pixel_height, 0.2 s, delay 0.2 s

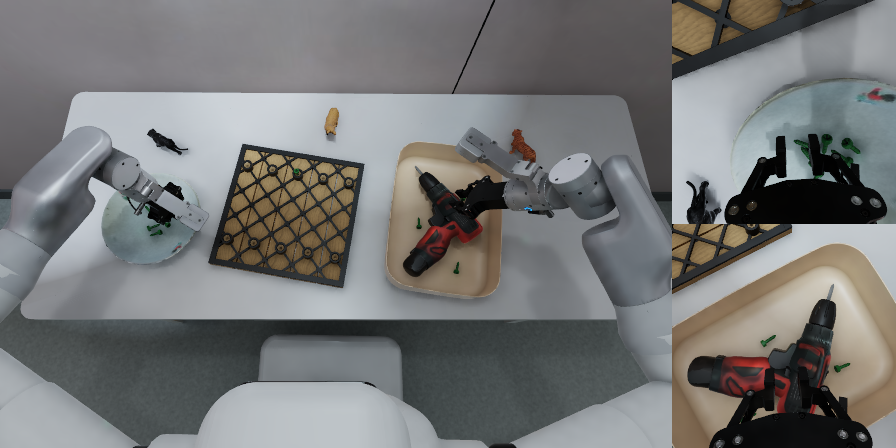R 258 737 302, -41 87 29, 58 0 82, 21. L -352 844 314, 8 100 5, -45 8 -89, 20. Camera 909, 1 95 32, 100 -1 0

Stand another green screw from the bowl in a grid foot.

R460199172500500500499 L163221048503512523501
